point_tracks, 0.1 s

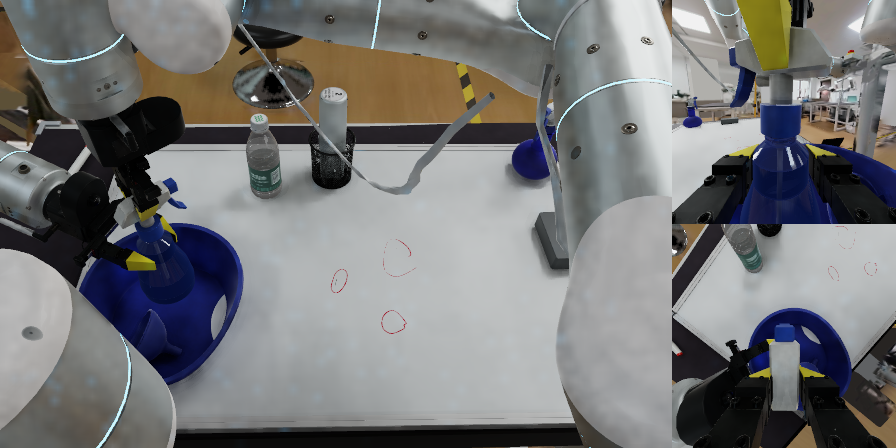R -265 -25 773, -2 63 78, 64 60 -47, 26. L -263 33 834, 91 39 -13, -38 70 -60, 53. Camera 813, 2 -64 -76
0: (119.5, 141.4, 0.680)
1: (136.2, 196.5, 0.784)
2: (152.2, 215.9, 0.762)
10: (90.9, 214.7, 0.849)
11: (145.2, 264.1, 0.812)
12: (173.4, 228.8, 0.856)

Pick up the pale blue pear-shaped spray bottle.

0: (119.6, 145.4, 0.682)
1: (143.4, 204.5, 0.781)
2: (147.2, 214.3, 0.770)
10: (90.0, 215.8, 0.847)
11: (154.1, 253.5, 0.823)
12: (165.9, 238.0, 0.843)
